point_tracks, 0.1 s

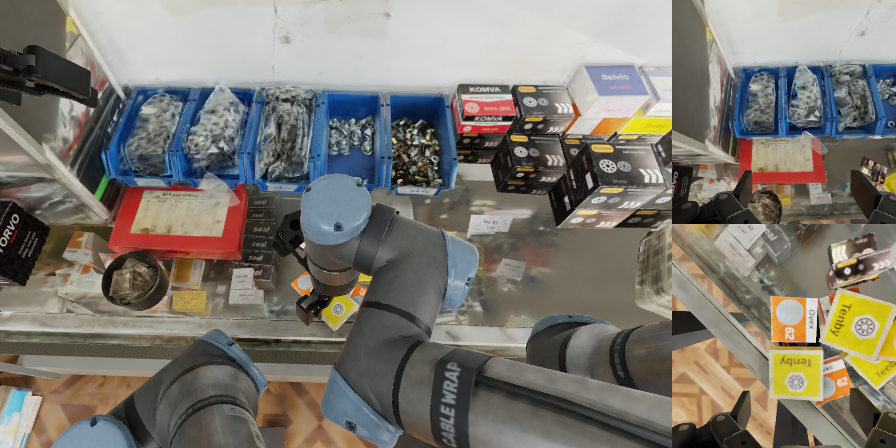R -3 129 660, 0 48 88, 69 -63 35, 88. L -318 -144 425, 5 -1 100, 100 5 -5, 88. Camera 734, -1 -48 -88
0: (334.5, 271.9, 0.555)
1: (312.9, 318.3, 0.641)
2: (355.0, 275.9, 0.679)
10: (-59.0, 49.7, 0.305)
11: (103.2, 99.7, 0.422)
12: (12.9, 96.4, 0.427)

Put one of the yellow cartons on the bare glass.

0: (333.4, 277.6, 0.576)
1: (313.0, 321.4, 0.664)
2: (354.1, 280.3, 0.700)
